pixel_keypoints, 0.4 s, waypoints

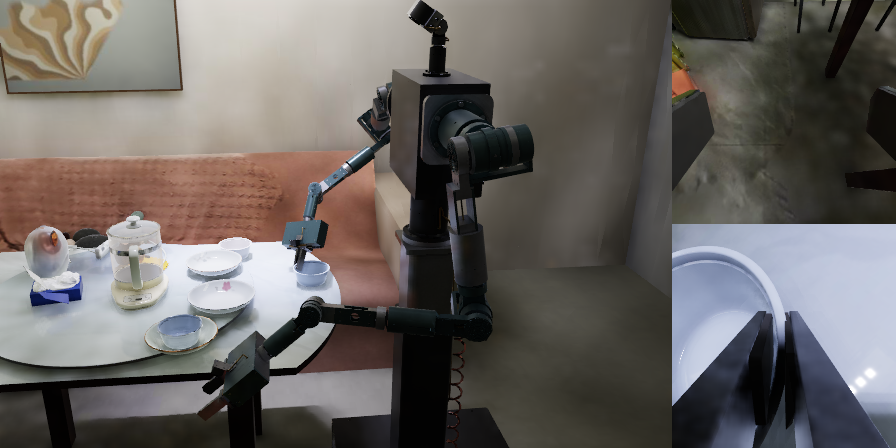R -125 140 2056, -19 92 -34, -80 6 59, 5. L -266 366 1297, -75 64 16, -9 -34 94, 80. Base. Head -10 55. Camera 852, 0 -94 -34

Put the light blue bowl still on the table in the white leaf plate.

R461492495452541497448541495 L415710500 E500500
